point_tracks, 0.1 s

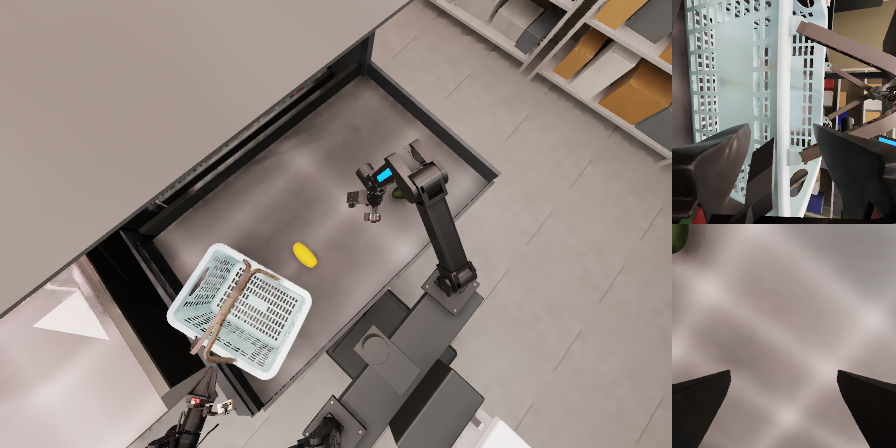R 145 -64 1026, 3 30 95, -11 95 -30, 79. L -381 455 789, 16 -83 54, 16 -51 -84, 54. Camera 1079, 0 -23 -97
0: (375.7, 195.6, 0.912)
1: (372.9, 196.6, 1.041)
2: (371.4, 219.6, 1.011)
10: (194.1, 420.0, 0.725)
11: (209.0, 371.3, 0.758)
12: (215.0, 372.0, 0.820)

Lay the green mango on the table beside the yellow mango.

0: (384.2, 190.2, 0.912)
1: (378.8, 191.3, 1.042)
2: (380.0, 214.5, 1.012)
10: (194.1, 420.0, 0.725)
11: (208.9, 371.4, 0.758)
12: (214.9, 372.0, 0.820)
